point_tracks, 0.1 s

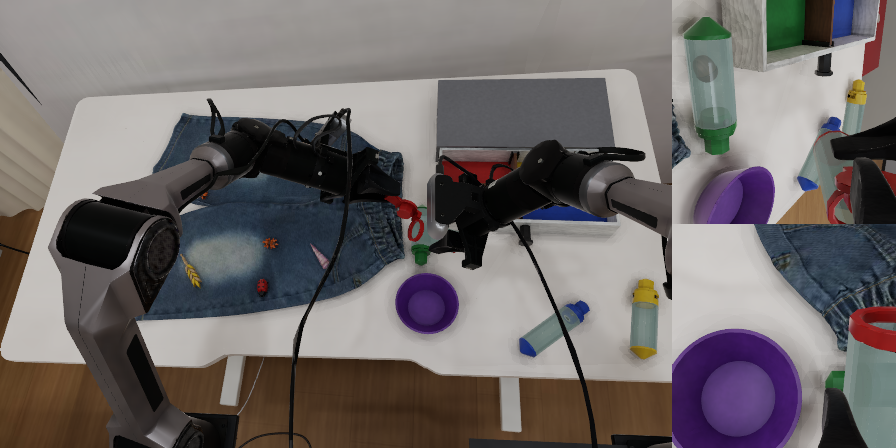R 158 17 774, -46 35 82, 7 -90 42, 35. L 79 -52 765, 89 25 39, 46 -36 -81, 18. Camera 856, -14 -41 -90
0: (494.0, 205.9, 0.676)
1: (438.5, 251.7, 0.762)
2: (438.0, 219.2, 0.785)
10: (316.7, 167.2, 0.718)
11: (394.7, 184.8, 0.750)
12: (381.1, 195.2, 0.781)

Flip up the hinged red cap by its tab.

0: (493.0, 204.5, 0.675)
1: (437.2, 240.2, 0.768)
2: (436.9, 228.3, 0.777)
10: (323.5, 164.9, 0.726)
11: (399.9, 182.7, 0.758)
12: (386.7, 192.5, 0.788)
